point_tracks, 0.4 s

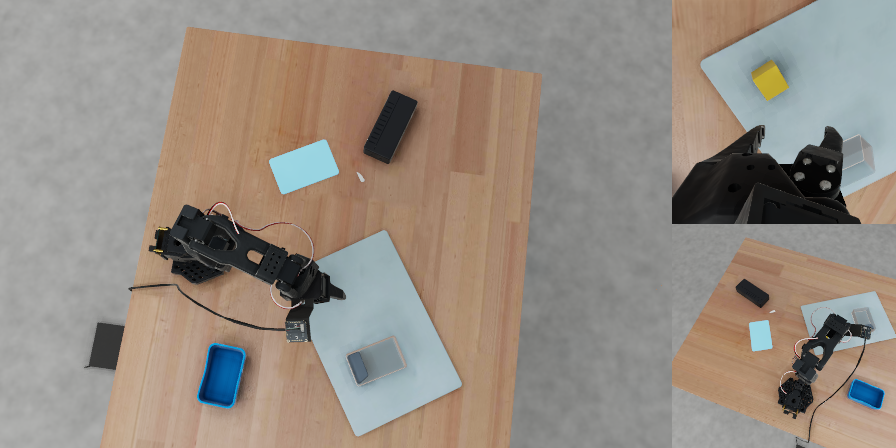R -25 120 1231, 22 32 92, 98 -7 -21, 47. Camera 1292, 0 -23 -97
0: (301.3, 279.3, 1.121)
1: (300.9, 298.7, 1.238)
2: (341.0, 296.8, 1.224)

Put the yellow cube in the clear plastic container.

0: (296.3, 270.6, 1.129)
1: (297.6, 294.4, 1.244)
2: (336.1, 284.0, 1.234)
